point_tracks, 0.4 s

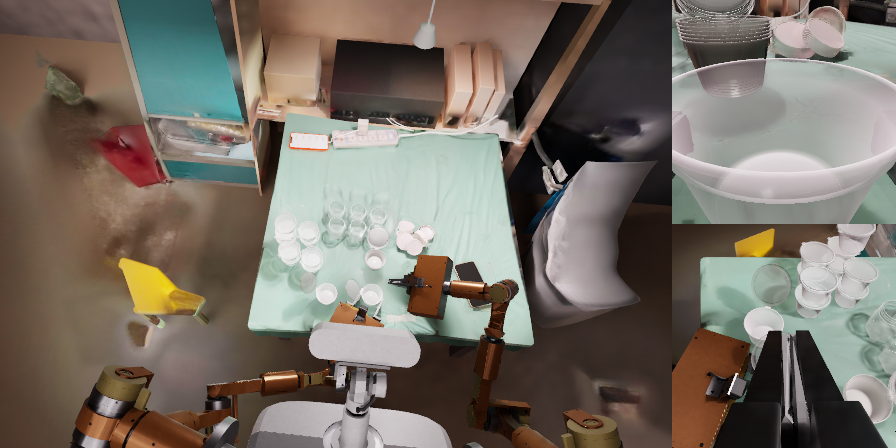R 158 160 1222, -81 -1 59, 25 -91 32, 0. L 113 240 1453, 47 -75 47, 88 43 -19, 62. Camera 1441, 2 -43 -90
0: (434.7, 286.7, 1.151)
1: (392.9, 286.0, 1.219)
2: (394.4, 279.0, 1.225)
10: (354.0, 329.4, 1.397)
11: (382.1, 303.7, 1.445)
12: (359.4, 292.0, 1.461)

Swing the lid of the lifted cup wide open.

0: (433.8, 287.3, 1.153)
1: (392.1, 286.7, 1.221)
2: (393.7, 279.7, 1.227)
10: (353.9, 329.6, 1.399)
11: (380.9, 303.4, 1.448)
12: (360.1, 292.6, 1.463)
